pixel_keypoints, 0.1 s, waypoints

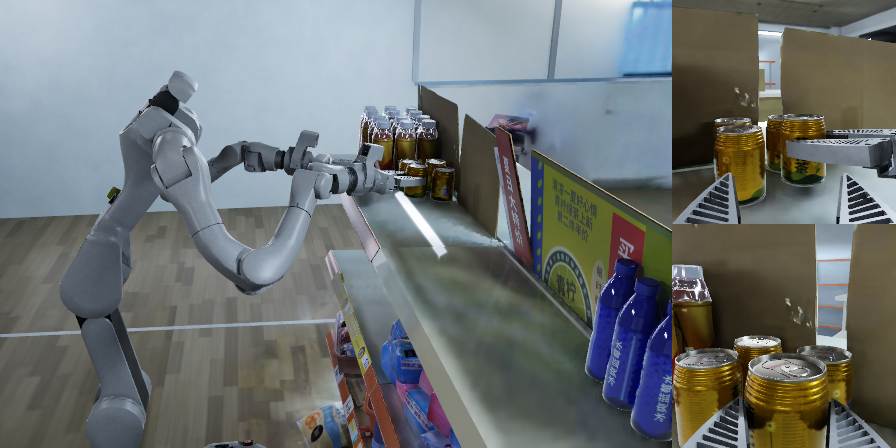R 218 -130 1936, 77 -5 63, 62 29 -73, 61. L 85 -157 1995, 97 14 -18, -22 33 -92, 79. Camera 975, 0 -94 -34

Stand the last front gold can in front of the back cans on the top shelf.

R546431499572428491582433507 L489412499526427498532413502
